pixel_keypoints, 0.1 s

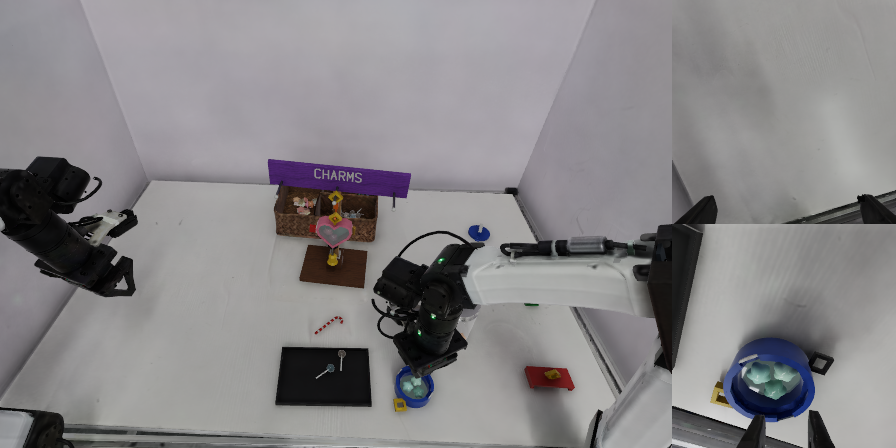R 150 252 664, -1 76 65, 90 -27 33, 23. L -390 98 647, 7 56 83, 94 25 -25, 84. Camera 691, 2 -74 -67

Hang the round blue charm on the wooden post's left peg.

R598655500574723498596707501 L226532500298600499248572501
